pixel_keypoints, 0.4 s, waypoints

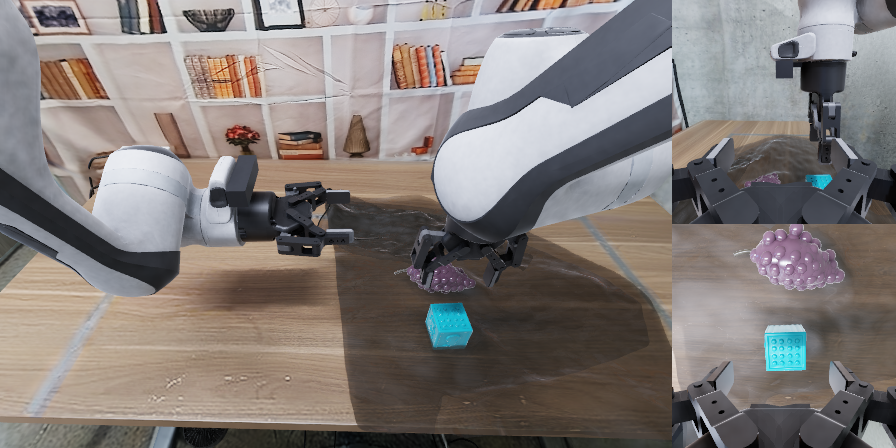R 181 84 516, 0 77 64, 100 -2 1, 85. L 17 -13 517, 100 -2 1, 2 65 -76, 85. Camera 536, 0 -76 -65

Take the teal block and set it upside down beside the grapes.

done
